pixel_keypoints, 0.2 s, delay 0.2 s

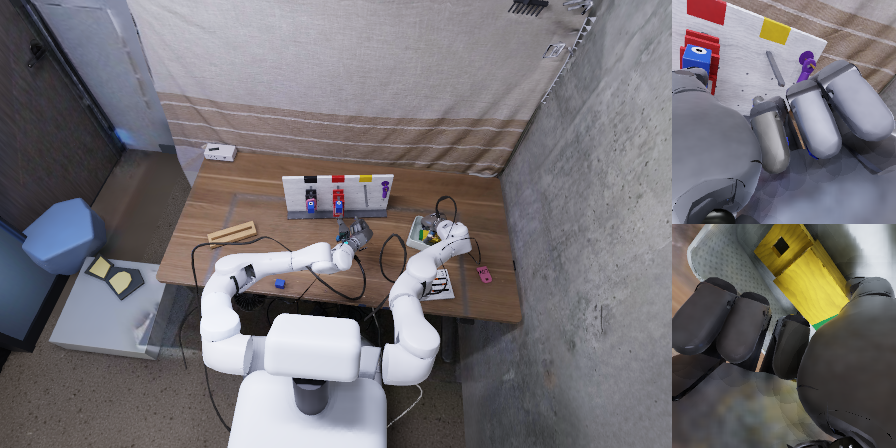R 393 52 1609, -2 58 82, -17 80 -57, 42, tips -25 -138 238, -22 -186 238, -4 -138 138, 19 -142 130, 32 -145 124. L 51 -27 1419, -20 -86 47, 87 7 49, 54, tips -55 137 231, -52 199 232, -18 138 131, 4 142 127, 23 144 123. Camera 1394, 2 -54 -84

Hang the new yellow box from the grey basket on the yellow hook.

R597491489590512482590517497 L522543521525499506509497494t500500500i500500500r500500500l500500500
